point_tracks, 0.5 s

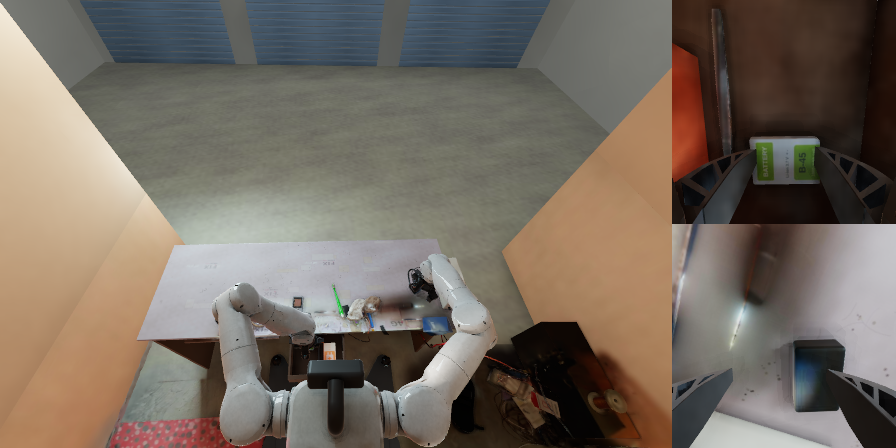R 413 315 1270, 3 59 81, -43 -72 54, 79. L -129 560 1224, -1 62 79, -100 3 -3, 55. Camera 1246, 1 -62 -78
0: (429.1, 279.8, 1.173)
1: (429.3, 299.5, 1.243)
2: (416.7, 281.6, 1.297)
10: (305.8, 338.9, 1.129)
11: (299.6, 346.6, 1.222)
12: (316.1, 345.9, 1.225)

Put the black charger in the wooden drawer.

0: (424.8, 273.9, 1.189)
1: (427.2, 292.8, 1.260)
2: (414.3, 275.5, 1.314)
10: (305.9, 339.3, 1.132)
11: (304.2, 346.8, 1.226)
12: (311.7, 346.5, 1.227)
